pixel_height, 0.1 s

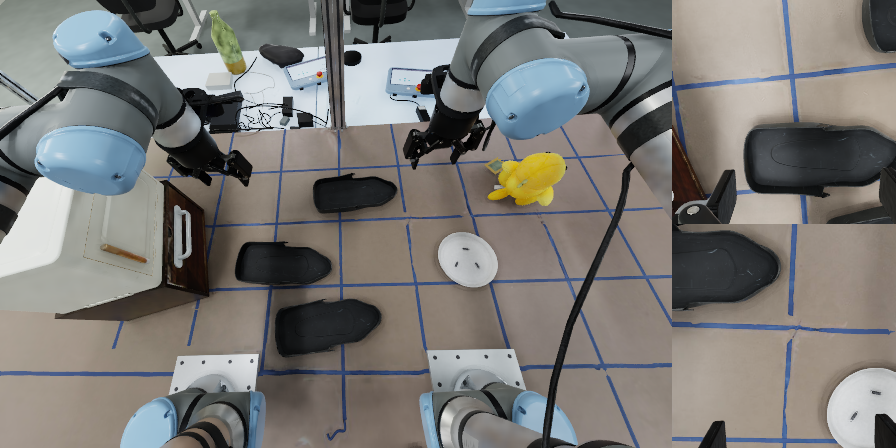R 204 455 354, 4 100 -1, 100 -3 9, 88. L -271 445 311, 2 100 8, 100 -1 -7, 88. Camera 798, -5 91 41, 100 5 0

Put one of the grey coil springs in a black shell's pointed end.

R435169332500498500460 L224177365
